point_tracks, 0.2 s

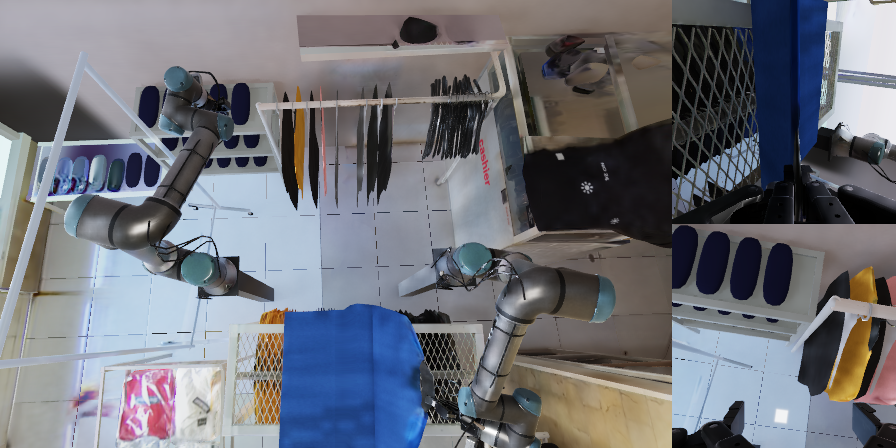R -459 -416 1389, 5 6 100, 98 -19 -4, 88. L 310 581 1200, -80 -20 57, -52 -22 -82, 7. Camera 1492, 0 -26 -96
0: (203.2, 103.1, 1.270)
1: (202.7, 118.3, 1.391)
2: (229.9, 112.6, 1.387)
10: (466.0, 417.9, 1.132)
11: (428.3, 400.3, 1.189)
12: (430.9, 398.8, 1.211)

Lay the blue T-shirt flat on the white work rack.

0: (203.2, 103.2, 1.270)
1: (202.7, 118.3, 1.391)
2: (229.9, 112.6, 1.387)
10: (469.5, 415.8, 1.150)
11: (432.6, 398.4, 1.209)
12: (434.3, 397.4, 1.226)
